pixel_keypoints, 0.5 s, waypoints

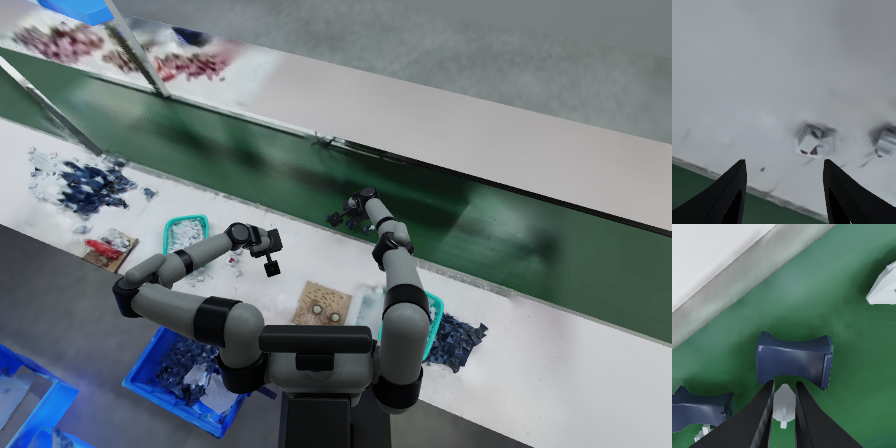R 76 -7 1375, 2 51 86, -50 -74 45, 12. L -228 82 1228, -6 27 96, -94 30 -14, 42. Camera 1198, -2 -50 -86

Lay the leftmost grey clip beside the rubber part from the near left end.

R521471501523504499517490503 L428524500422542499442531501
